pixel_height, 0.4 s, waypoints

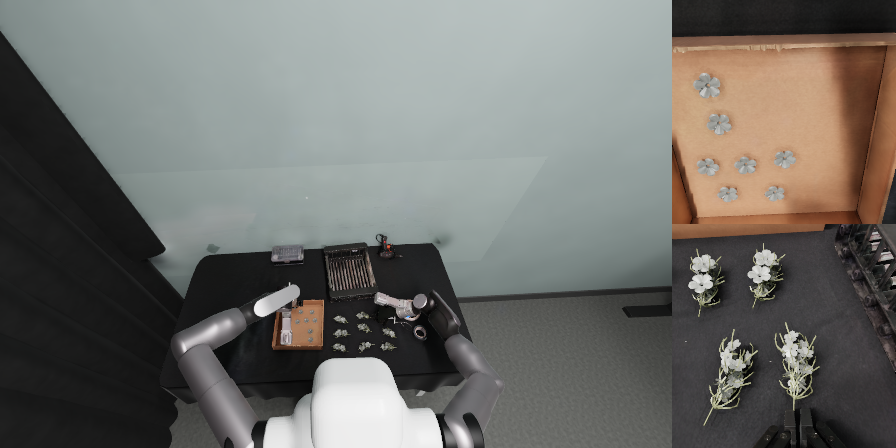R 150 1262 538, -73 67 11, 15 1 99, 3. L -194 1206 570, 0 97 26, -100 0 0, 18. Camera 1277, -1 76 65, 100 1 0

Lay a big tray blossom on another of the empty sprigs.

R373317016500500500497 L314307068500552500493
